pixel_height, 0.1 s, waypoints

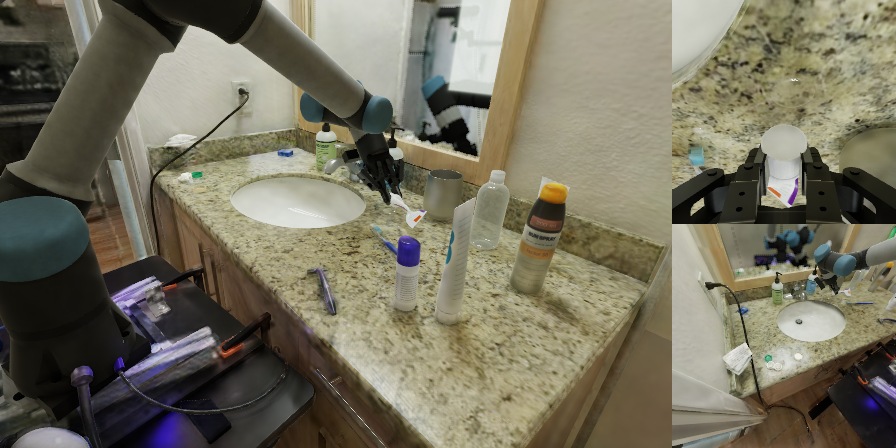R 142 329 820, 36 77 -52, 86 -6 51, 20. Camera 379, 1 45 89, 100 -1 0

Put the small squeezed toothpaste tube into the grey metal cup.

R398179095511500504480
